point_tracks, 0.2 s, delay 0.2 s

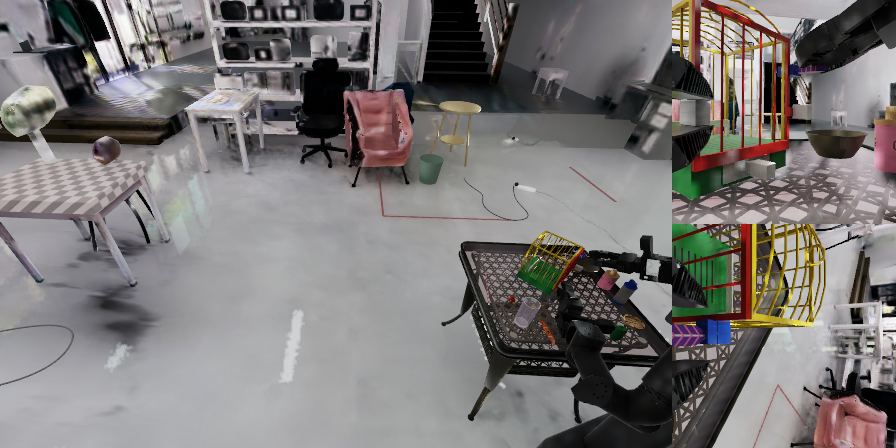R 1087 139 1327, -60 -13 79, 77 -38 52, 43. L 944 262 1286, 35 -55 76, 0 81 59, 22. Camera 1055, 0 -81 -59
0: (627.6, 262.9, 1.232)
1: (587.4, 259.7, 1.310)
2: (592.5, 253.4, 1.343)
10: (569.9, 309.0, 1.195)
11: (561.3, 290.5, 1.298)
12: (565.6, 283.5, 1.273)

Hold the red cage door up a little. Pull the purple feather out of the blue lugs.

0: (627.4, 262.6, 1.232)
1: (589.0, 257.2, 1.322)
2: (590.7, 255.2, 1.332)
10: (569.9, 309.0, 1.195)
11: (562.4, 288.8, 1.292)
12: (564.5, 285.4, 1.280)
